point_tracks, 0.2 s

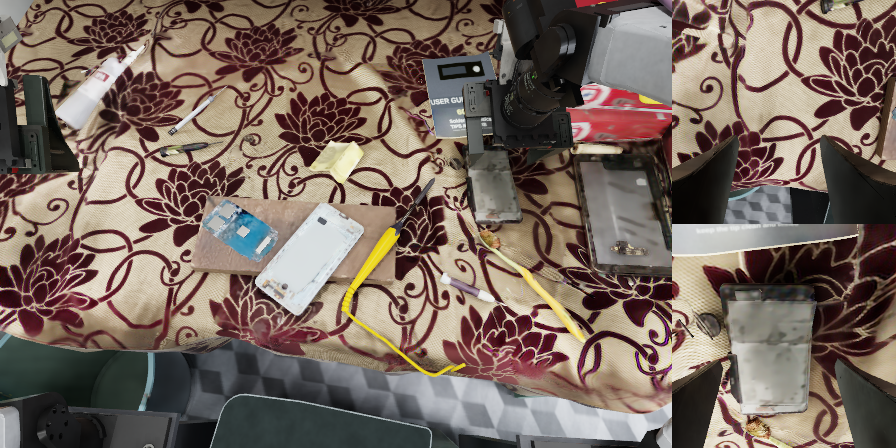R 251 -104 608, 6 13 99, 100 -4 -5, 86. L -355 -78 488, 5 -15 99, 100 2 -4, 61. Camera 558, -3 -43 -90
0: (535.2, 126.0, 0.489)
1: (465.4, 157.1, 0.611)
2: (536.2, 153.9, 0.605)
10: (-54.0, 158.8, 0.369)
11: (77.4, 160.5, 0.486)
12: (13.6, 159.4, 0.490)

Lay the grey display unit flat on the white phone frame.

0: (530.1, 129.1, 0.494)
1: (460.0, 160.4, 0.614)
2: (530.6, 158.7, 0.611)
10: (-54.0, 158.8, 0.370)
11: (77.1, 160.6, 0.486)
12: (14.1, 159.6, 0.490)
